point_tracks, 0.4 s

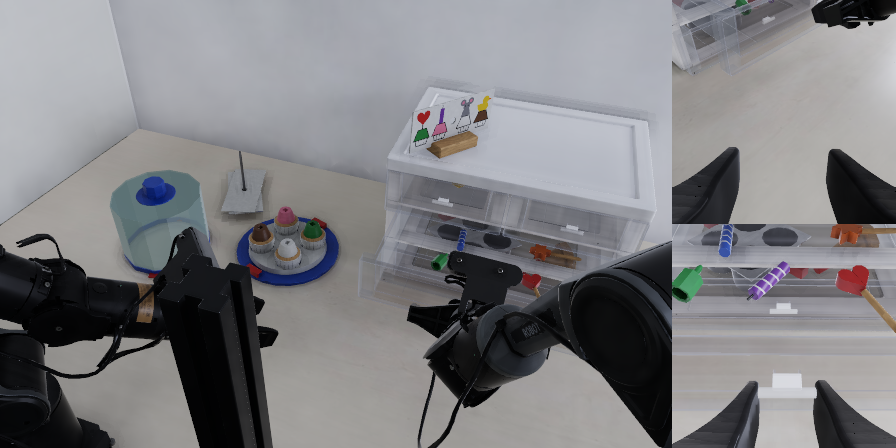R 188 122 733, 31 -3 95, 93 23 -29, 28. L -91 114 668, 80 18 57, 39 57 -72, 45. Camera 657, 0 -78 -62
0: (473.7, 338.9, 0.619)
1: (462.0, 313.3, 0.741)
2: (499.5, 323.5, 0.726)
10: (159.7, 311.7, 0.599)
11: (267.3, 340.7, 0.645)
12: (251.2, 302.2, 0.692)

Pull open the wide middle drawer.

0: (470.2, 366.9, 0.590)
1: (462.0, 337.5, 0.710)
2: (491.9, 346.2, 0.699)
10: (159.9, 311.6, 0.599)
11: (267.5, 341.0, 0.645)
12: (251.2, 302.0, 0.692)
